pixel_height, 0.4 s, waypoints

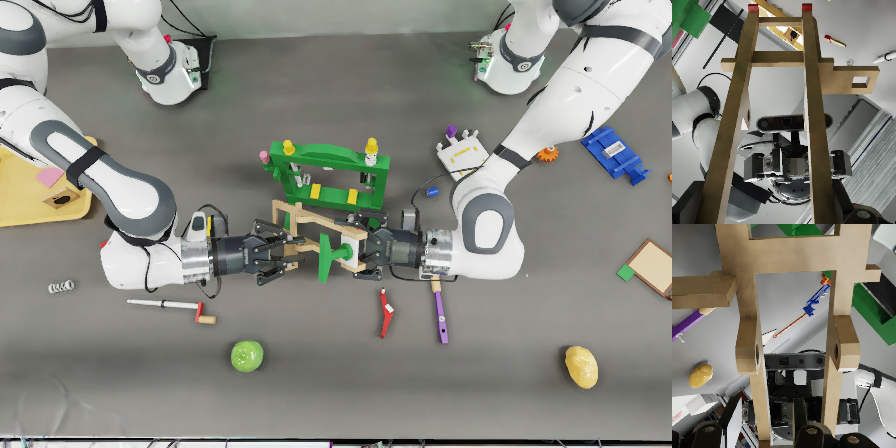R -108 793 215, 93 31 17, 6 -62 78, 34. L -34 780 226, -99 5 14, -8 61 -79, 77. Camera 1061, -4 95 32, 100 4 0

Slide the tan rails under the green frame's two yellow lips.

R299250245498499504501 L335242281500500500460
